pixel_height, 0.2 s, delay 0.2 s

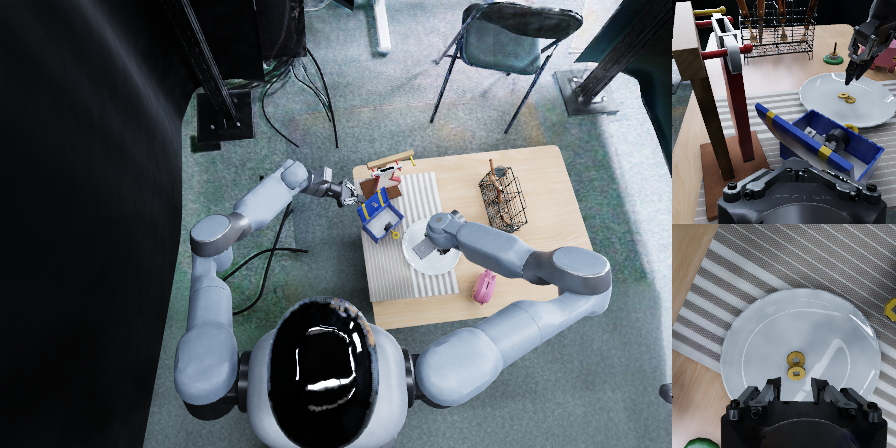R 348 1333 364, 16 98 13, -60 -1 80, 32. L 121 1303 508, 82 57 -5, -6 0 -100, 0. Camera 1393, 1 95 31, 100 -1 0

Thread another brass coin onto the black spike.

R435245053495500505501 L367202089
